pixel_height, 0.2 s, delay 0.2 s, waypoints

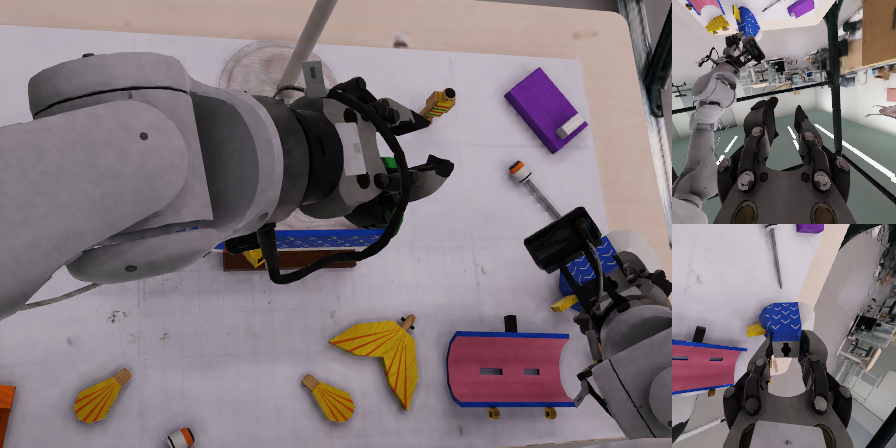R 523 747 184, 35 78 53, 67 -60 44, 37. L 199 499 214, 82 48 31, -26 -17 95, 21. Camera 852, 26 92 28, 96 -27 0

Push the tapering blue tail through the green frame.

R618278119501500500463 L415147353500500500501
